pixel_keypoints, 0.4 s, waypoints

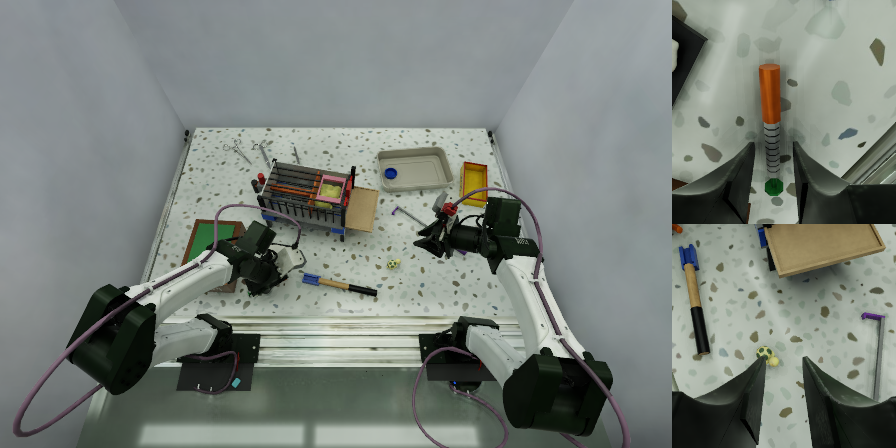R 209 35 781, -80 -17 57, 47 -77 43, 30. L -197 173 870, 25 36 90, 46 77 -43, 29. Camera 860, 0 -49 -87

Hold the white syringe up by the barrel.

R633536500578534498586507502 L409578502433600504428582500
